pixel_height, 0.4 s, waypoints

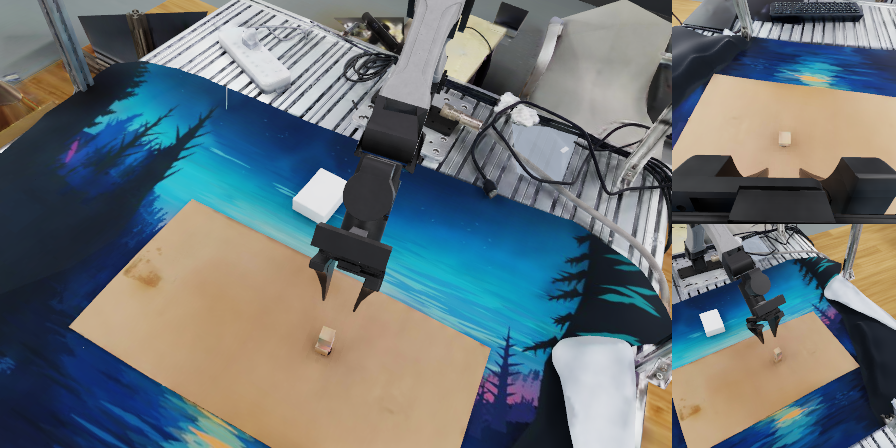R 71 606 325, -23 74 -64, -94 0 33, 44. Camera 680, 8 79 60, 99 -10 0

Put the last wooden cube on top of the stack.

R350271116494500502502
